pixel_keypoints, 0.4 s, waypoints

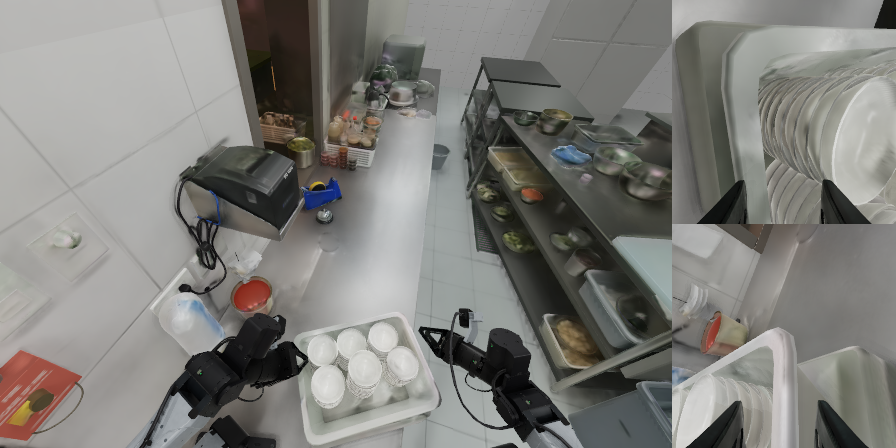R 235 278 688, -63 -23 74, 63 41 66, 36. L -92 325 631, 50 34 79, 82 -49 -31, 36. Camera 892, 2 -70 -71

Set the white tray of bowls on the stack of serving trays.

R656698463599659472607663464 L405711423453702440435713434
